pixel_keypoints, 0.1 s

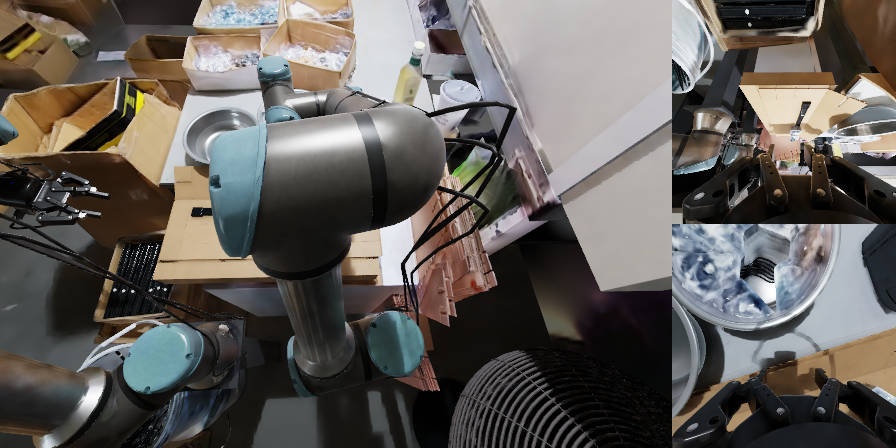R -145 -202 864, -1 47 88, 96 25 -12, 79. L -592 -47 664, 88 19 43, -2 -90 43, 50. Camera 754, 3 -43 -90

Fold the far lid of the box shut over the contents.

R438360516428400508460401524 L202455500271457498262489503
